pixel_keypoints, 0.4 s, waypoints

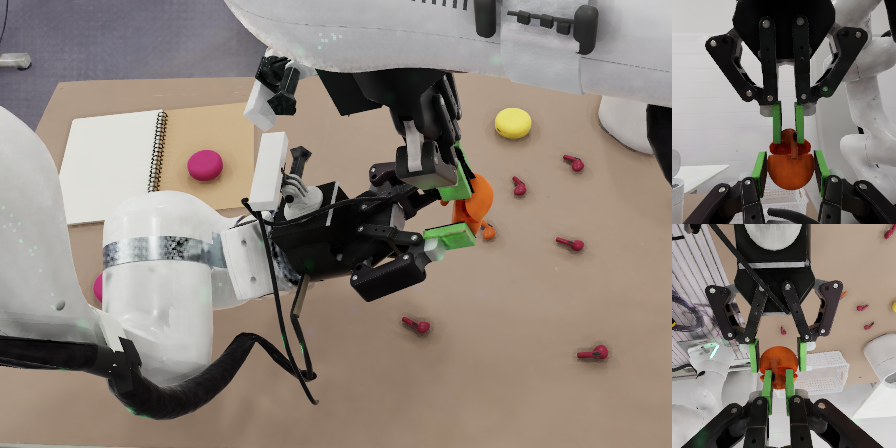R 94 -37 540, 40 61 68, 16 -78 60, 16. L 107 -13 567, 84 -20 -49, -17 78 -60, 49. Camera 694, -8 -62 -78

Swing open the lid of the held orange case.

R597232483642426494643399477 L505516500625493521626454478
